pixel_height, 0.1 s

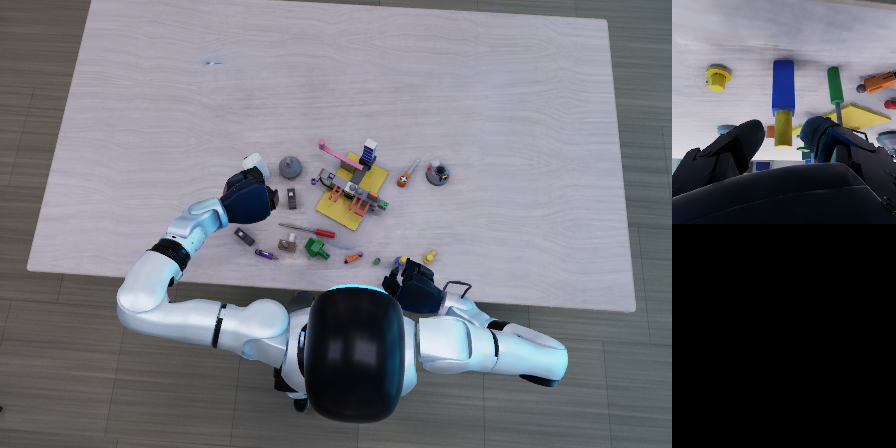R 157 912 109, -3 72 69, -100 0 -5, 29, tips -17 72 127, -16 107 125, -51 51 53. L -177 808 270, -15 68 72, 98 20 1, 26, tips 3 66 126, 3 99 132, 43 43 56. Camera 996, 0 97 23, 100 0 0

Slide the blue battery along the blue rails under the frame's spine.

R406268083500501499507t500500500i500499500 L252187187500500500506i500500500
